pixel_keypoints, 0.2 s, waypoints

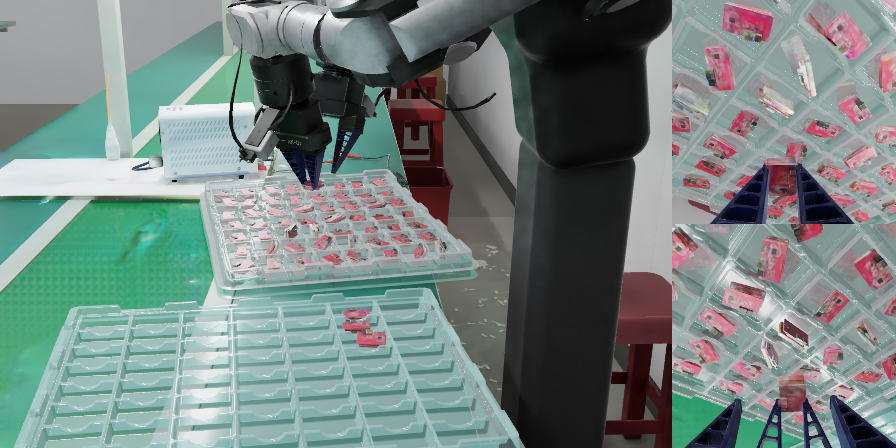R -26 -98 1388, -19 98 8, 80 20 -56, 58. L -45 -68 1362, 16 85 50, -79 -19 58, 19. Camera 464, 0 -95 -32

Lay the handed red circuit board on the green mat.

R501310503471411507509422504 L460338500467436498479440502
